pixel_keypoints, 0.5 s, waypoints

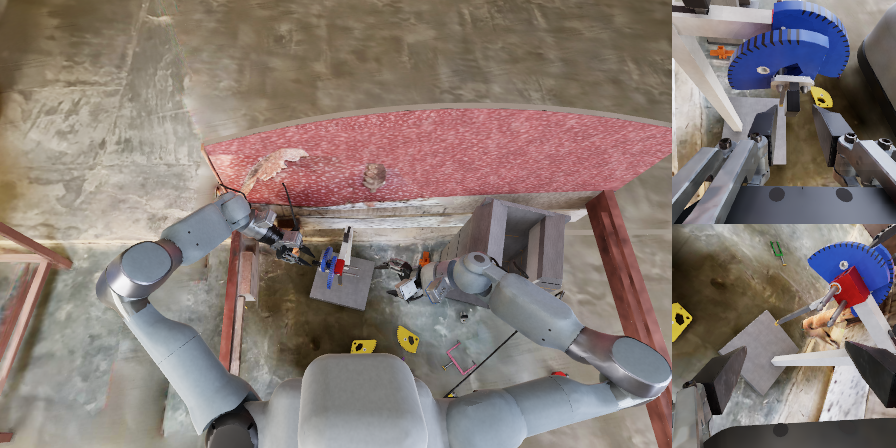R 137 168 1175, -68 15 72, -45 -86 -24, 85. L -78 112 1210, 69 50 53, -24 84 -49, 30. Camera 1549, 0 -40 -91

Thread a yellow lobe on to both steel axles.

R559631584543659575531609604 L423521441457557446461529446
